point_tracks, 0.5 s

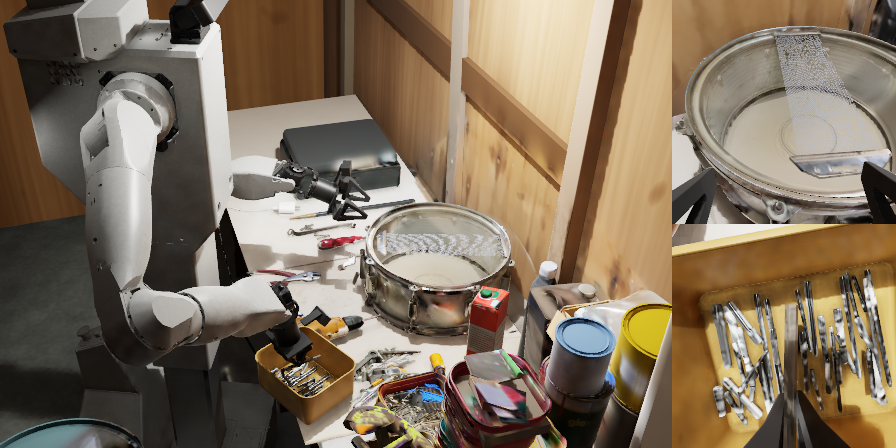R -88 318 1836, 21 72 66, 55 47 -69, 8. L 76 -46 2115, 93 37 9, -13 55 -83, 89. Camera 1383, 0 -83 -56
0: (284.9, 328.6, 1.756)
1: (294.9, 357.8, 1.845)
2: (301.2, 364.9, 1.826)
10: (322.9, 190.2, 2.104)
11: (362.5, 217.9, 2.070)
12: (366.7, 196.3, 2.161)

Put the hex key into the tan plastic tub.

0: (286.6, 342.0, 1.782)
1: (296.9, 371.1, 1.869)
2: (301.4, 376.2, 1.855)
10: (323.2, 190.3, 2.102)
11: (362.8, 218.1, 2.068)
12: (367.0, 196.4, 2.158)
